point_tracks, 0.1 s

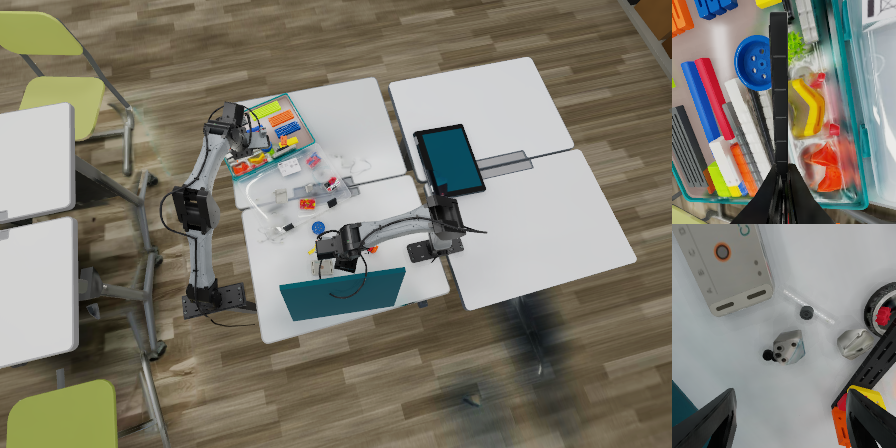R 38 112 1091, -2 29 96, 23 -93 29, 67. L -324 -276 1182, 4 -3 100, 23 97 2, 6. Camera 1160, 2 -29 -96
0: (349.4, 249.5, 0.977)
1: (344.6, 269.8, 1.079)
2: (350.2, 245.0, 1.104)
10: (235.8, 140.9, 1.062)
11: (248.2, 151.8, 1.182)
12: (246.5, 145.0, 1.182)

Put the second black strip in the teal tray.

0: (349.4, 249.5, 0.976)
1: (344.6, 270.0, 1.078)
2: (350.3, 244.9, 1.104)
10: (236.3, 142.0, 1.068)
11: (248.3, 152.4, 1.188)
12: (247.1, 147.0, 1.188)
